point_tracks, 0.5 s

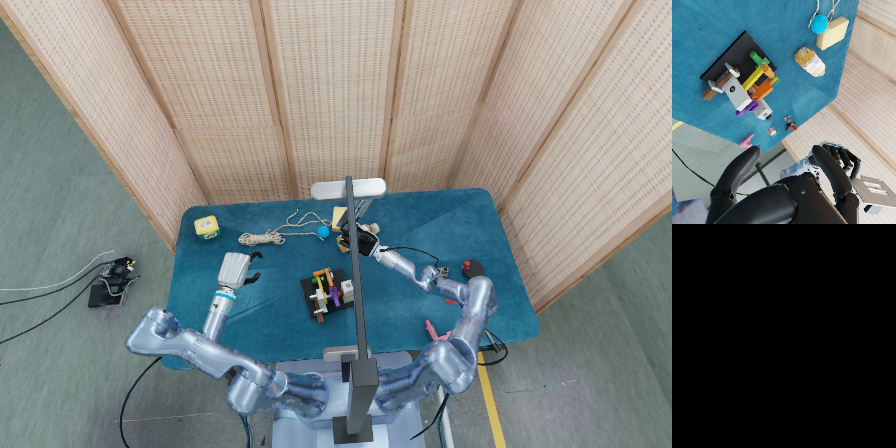R 35 10 1193, -26 -59 -76, -59 -52 61, 2, tips -25 101 101, -48 105 127, -52 87 95, -55 85 65, -70 83 53. L -243 133 1216, 71 7 70, 13 -99 -4, 46, tips 24 96 122, 45 129 140, 38 76 82, 48 74 63, 62 70 51. Camera 1406, -1 -54 -84
0: (356.1, 248.4, 1.284)
1: (349.6, 229.3, 1.186)
2: (345.2, 225.5, 1.200)
3: (-0.025, 0.101, 0.101)
4: (-0.048, 0.105, 0.127)
5: (-0.052, 0.087, 0.095)
6: (-0.055, 0.085, 0.065)
7: (-0.070, 0.083, 0.053)
10: (223.9, 266.6, 1.132)
11: (260.0, 255.8, 1.215)
12: (257.4, 276.5, 1.218)
13: (0.024, 0.096, 0.122)
14: (0.045, 0.129, 0.140)
15: (0.038, 0.076, 0.082)
16: (0.048, 0.074, 0.063)
17: (0.062, 0.070, 0.051)

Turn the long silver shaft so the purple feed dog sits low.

0: (356.1, 248.4, 1.284)
1: (349.4, 229.1, 1.187)
2: (345.5, 225.7, 1.199)
10: (211.8, 280.5, 1.146)
11: (245.6, 265.1, 1.236)
12: (244.7, 287.7, 1.239)
